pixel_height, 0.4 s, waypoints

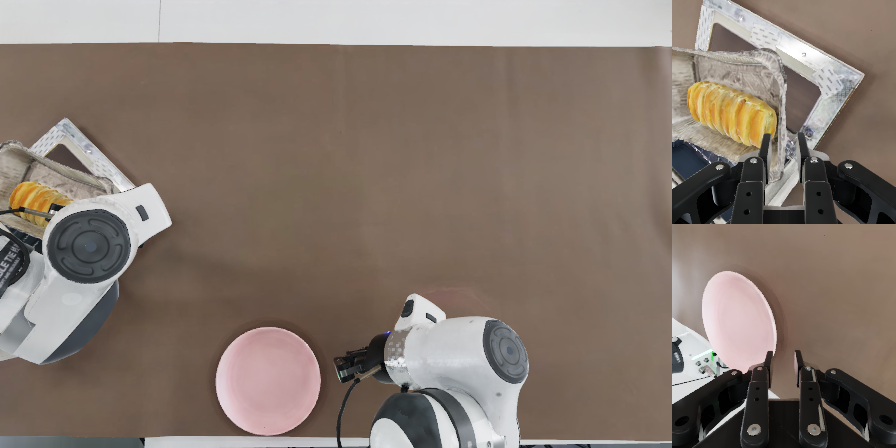R 14 783 -153, -51 84 -20, 80 55 25, 26. L -391 703 81, -46 87 16, 83 49 -27, 24. Camera 874, 0 99 11, 100 0 0

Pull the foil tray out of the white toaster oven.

R335363080502499505499 L100224171500500500501
